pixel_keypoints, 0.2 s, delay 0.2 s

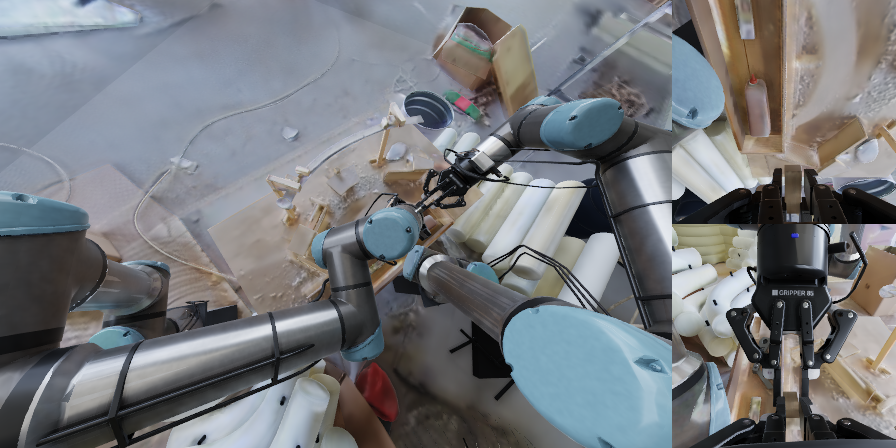R 247 -50 538, -66 62 41, -61 -77 19, 15. L 221 -28 544, 46 -15 87, -61 -77 19, 23. Camera 765, 9 -30 -95

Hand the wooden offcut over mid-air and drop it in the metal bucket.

R625429500588478503583470497 L565488399561461430585501409
